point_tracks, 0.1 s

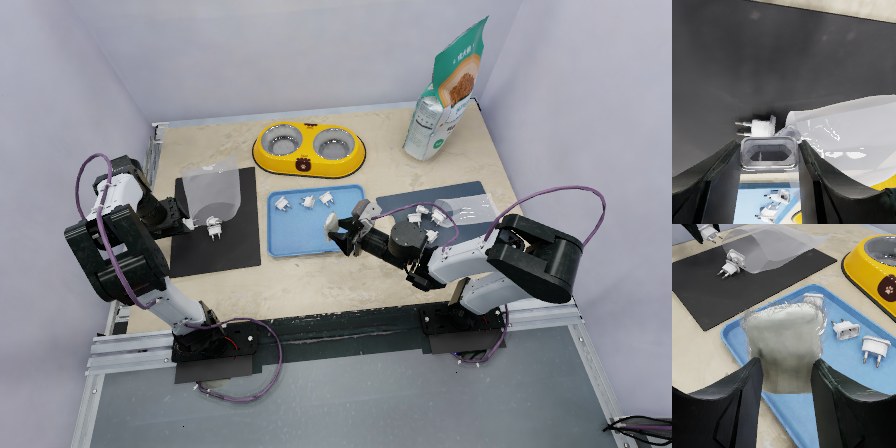R -5 11 847, -86 -43 28, 51 -76 40, 34. L -409 3 935, -3 39 92, -34 -87 36, 38. Camera 889, -2 -49 -87
0: (377.9, 250.8, 0.814)
1: (328.1, 237.2, 0.836)
2: (339.5, 220.2, 0.858)
10: (165.0, 205.6, 0.825)
11: (182.0, 215.9, 0.946)
12: (186.0, 234.7, 0.925)

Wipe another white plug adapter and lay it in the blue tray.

0: (377.9, 250.8, 0.814)
1: (331.8, 231.7, 0.843)
2: (336.0, 225.4, 0.851)
10: (179.9, 209.3, 0.782)
11: (203.1, 230.2, 0.892)
12: (202.9, 237.0, 0.882)
